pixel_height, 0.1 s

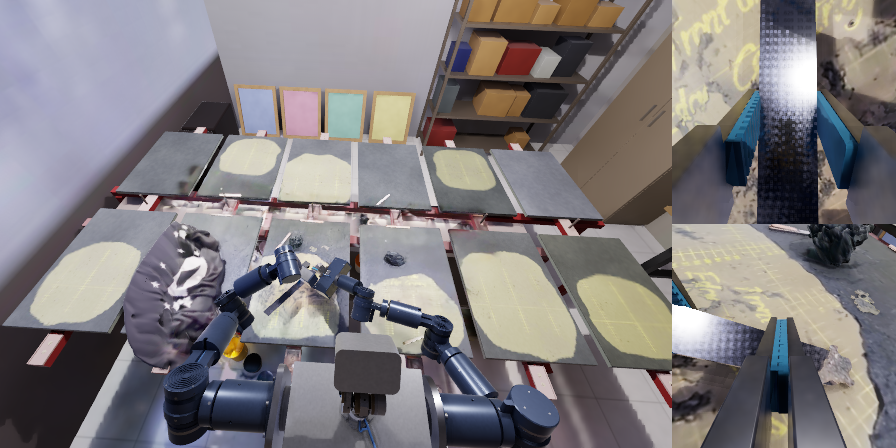R -71 1028 586, -65 49 58, 57 -19 80, 0. L -112 1031 539, 14 97 19, 81 0 -59, 28. Camera 1063, 2 77 64, 100 -2 0

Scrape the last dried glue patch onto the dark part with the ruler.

R317267034500502500500 L307277032500500500472
